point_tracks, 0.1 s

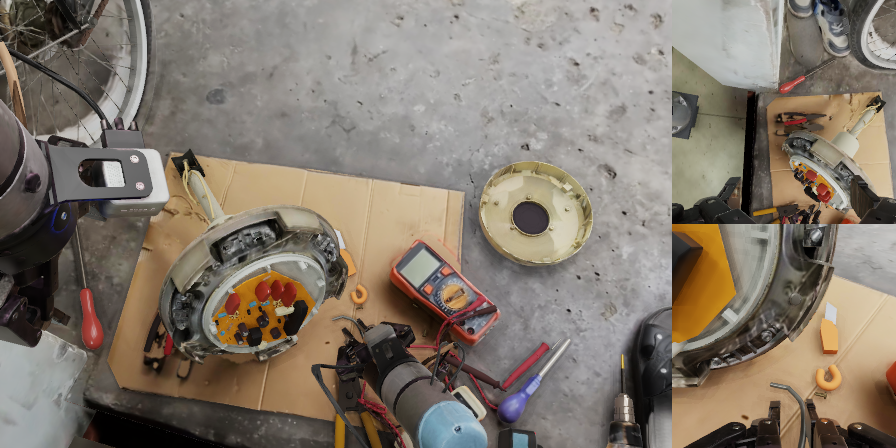R 33 176 1006, -36 -27 89, 86 -47 20, 22. L -221 35 530, -7 34 94, 23 -91 35, 88. Camera 1035, 0 -39 -92
0: (388.4, 367.7, 0.899)
1: (345.2, 338.9, 1.002)
2: (367.2, 325.7, 1.010)
10: (21.0, 216.2, 0.417)
11: (100.3, 208.7, 0.548)
12: (53.4, 326.0, 0.511)

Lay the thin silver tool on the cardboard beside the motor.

0: (387.1, 367.1, 0.903)
1: (350.1, 334.8, 1.008)
2: (360.6, 328.5, 1.012)
10: (21.0, 216.2, 0.417)
11: (100.2, 208.9, 0.548)
12: (53.5, 325.9, 0.511)
